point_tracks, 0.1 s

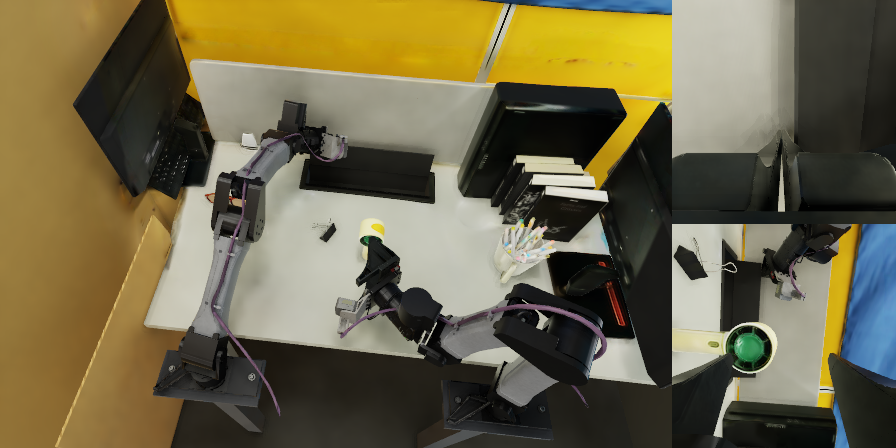R 77 66 905, -59 -66 48, -4 -56 -82, 87. L -43 -249 1207, 61 -15 78, -11 96 27, 0. Camera 957, 3 -54 -84
0: (407.2, 293.7, 0.848)
1: (370.0, 265.4, 0.949)
2: (371.6, 240.9, 0.861)
10: (293.6, 138.9, 1.113)
11: (321.2, 142.8, 1.210)
12: (321.9, 135.9, 1.204)

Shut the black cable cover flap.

0: (407.1, 293.7, 0.848)
1: (370.0, 265.4, 0.949)
2: (371.5, 240.9, 0.861)
10: (291.9, 144.9, 1.100)
11: (319.5, 150.8, 1.198)
12: (320.2, 143.9, 1.194)
